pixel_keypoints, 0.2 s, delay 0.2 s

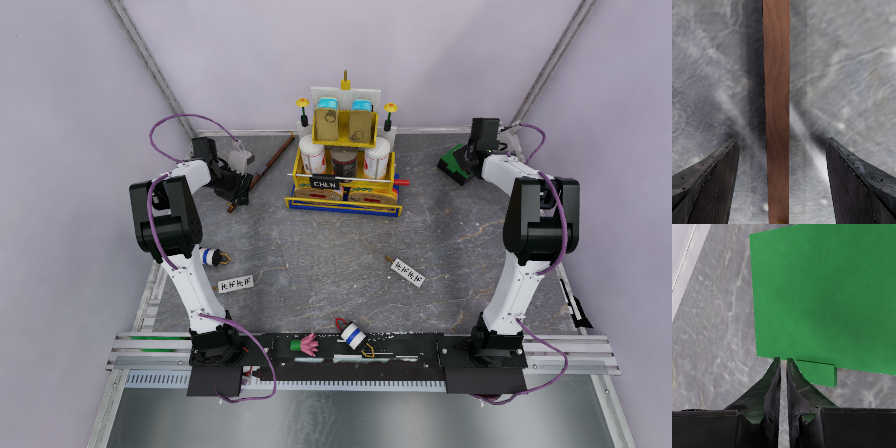R 382 -203 974, 29 -32 90, 52 84 13, 0. L -307 -86 1021, 27 4 96, 86 43 -27, 48. Camera 857, -3 -49 -87

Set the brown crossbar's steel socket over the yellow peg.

R627409500622395500627407501 L382450509413463509399452506
